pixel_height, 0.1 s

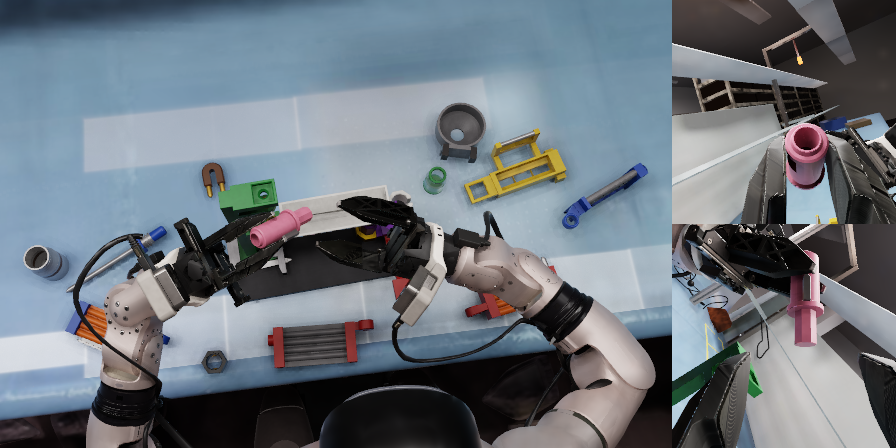R 1 657 186, -93 -32 15, 36 -84 42, 61. L -66 617 169, 84 -42 34, 47 26 -85, 21. Camera 952, 0 96 28, 100 0 0

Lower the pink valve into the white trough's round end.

R337227295500500500496 L267232335499500499479
